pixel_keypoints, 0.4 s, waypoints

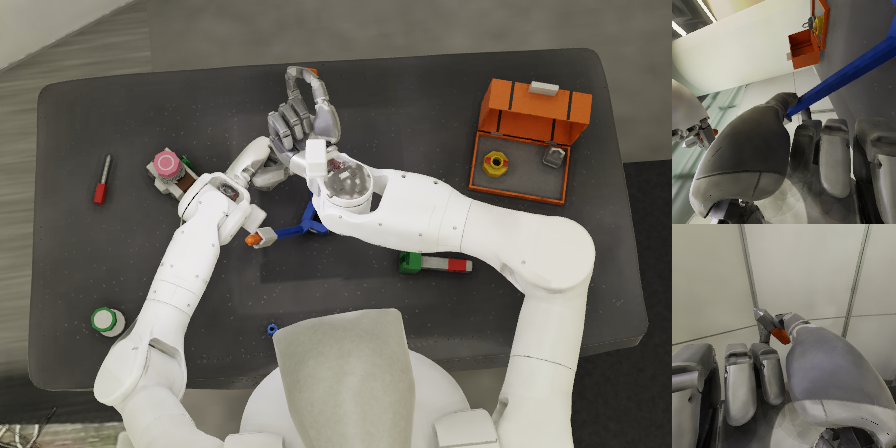R -56 -241 1260, -15 -94 -32, 75 10 -65, 13, tips -45 -86 192, -42 -104 191, -23 -77 97, -4 -81 91, 15 -88 82. L -48 -133 1483, 98 -6 17, -16 -72 67, 15, tips -41 85 194, -40 108 193, -21 75 100, -1 76 94, 18 83 84. Camera 1538, 0 -24 -97

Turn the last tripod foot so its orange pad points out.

R485368515459268498467269503i500500500 L410398500474388497475399503i500500500m500500500r500500500
